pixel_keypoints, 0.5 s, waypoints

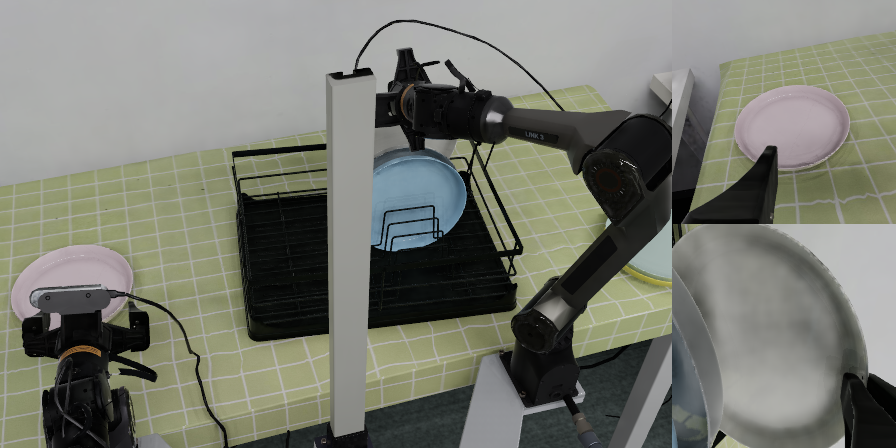R 97 -195 1227, -10 -27 96, -15 -95 -28, 4. L -326 119 1085, -22 -36 91, 97 -3 22, 100. Camera 957, 0 -73 -68

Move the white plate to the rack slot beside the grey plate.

R580335506564328504562308505 L250702500
